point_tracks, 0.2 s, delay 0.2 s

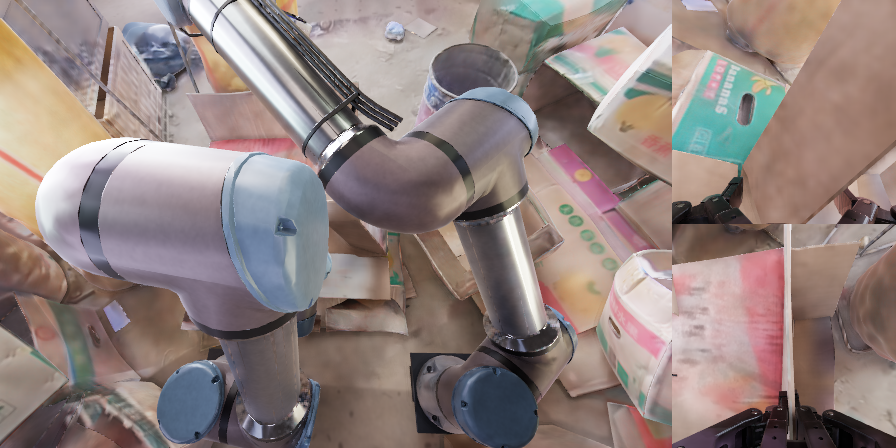R -135 -301 658, 7 58 81, 4 -82 58, 5. L -193 43 800, -49 -12 87, 2 -99 -12, 88. Camera 941, -2 -43 -90
0: (265.9, 42.9, 0.560)
1: (279.1, 101.6, 0.650)
2: (280.8, 95.8, 0.665)
10: (283.0, 246.2, 0.696)
11: (269.9, 220.2, 0.794)
12: (270.0, 256.6, 0.806)

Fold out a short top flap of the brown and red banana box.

0: (265.9, 42.9, 0.560)
1: (279.3, 100.9, 0.652)
2: (280.6, 96.3, 0.663)
10: (283.9, 255.8, 0.678)
11: (267.3, 230.3, 0.774)
12: (270.8, 267.2, 0.787)
